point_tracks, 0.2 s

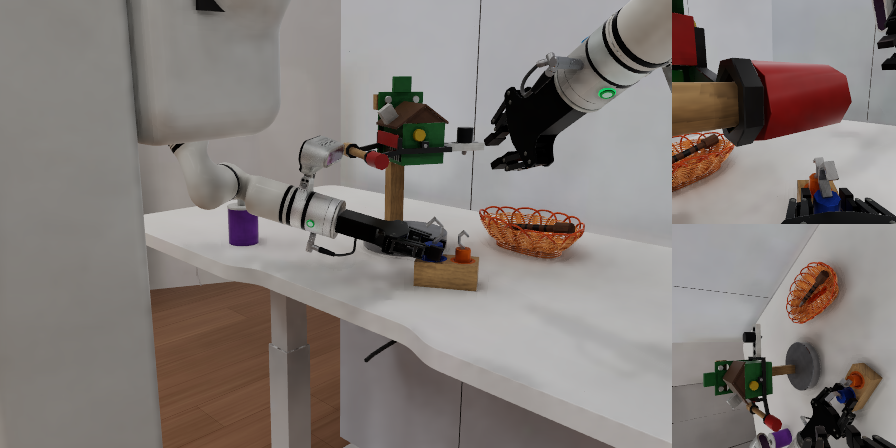R 187 -85 697, -31 33 90, 19 94 -28, 24. L 133 33 843, 94 28 -20, -27 24 -93, 33. Camera 282, 0 -97 -24
0: (568.6, 94.9, 0.589)
1: (495.4, 131.9, 0.703)
2: (505.6, 166.9, 0.691)
10: (350.2, 223.1, 0.867)
11: (430.3, 253.2, 0.818)
12: (434.9, 242.6, 0.868)

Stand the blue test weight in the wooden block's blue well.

0: (568.6, 95.1, 0.589)
1: (495.3, 131.7, 0.703)
2: (505.7, 167.4, 0.691)
10: (343.2, 219.2, 0.868)
11: (422.3, 250.0, 0.816)
12: (428.1, 238.2, 0.872)
